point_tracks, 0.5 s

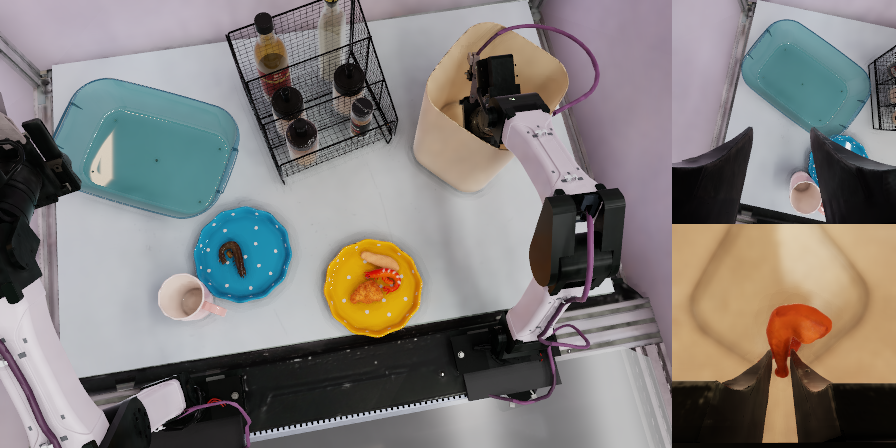R 276 -165 1051, 0 -12 99, 100 -6 0, 16. L -401 -80 708, -28 -58 76, 94 -33 9, 54. Camera 1046, -1 -26 -97
0: (489.6, 140.4, 0.932)
1: (463.1, 143.2, 1.051)
2: (480.9, 142.0, 1.051)
10: (26.9, 215.3, 0.617)
11: (69.2, 156.5, 0.711)
12: (15.6, 173.9, 0.705)

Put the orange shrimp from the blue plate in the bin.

0: (488.3, 144.6, 0.943)
1: (467.3, 148.6, 1.063)
2: (477.0, 148.0, 1.062)
10: (26.9, 215.4, 0.617)
11: (69.3, 156.5, 0.711)
12: (15.5, 174.0, 0.705)
